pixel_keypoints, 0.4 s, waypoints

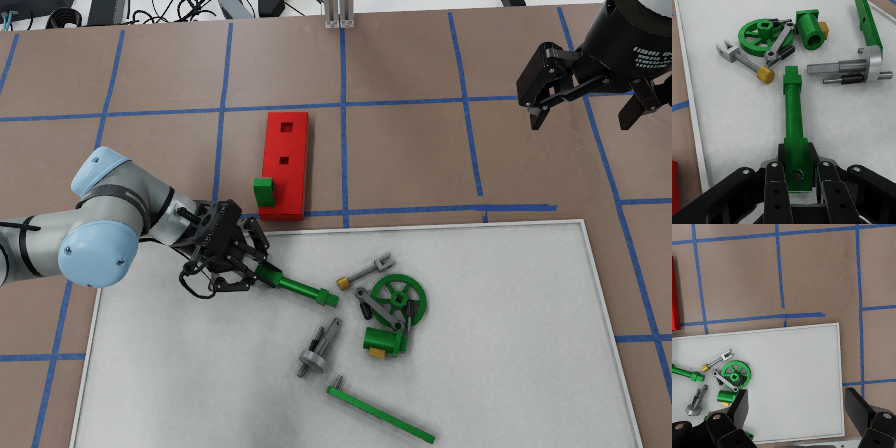R 254 -106 508, 6 38 92, 100 2 -7, 88. L -109 87 800, 68 52 52, -36 85 -37, 23. Camera 792, -4 -41 -91

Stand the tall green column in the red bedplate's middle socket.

L357447365421524388428506373
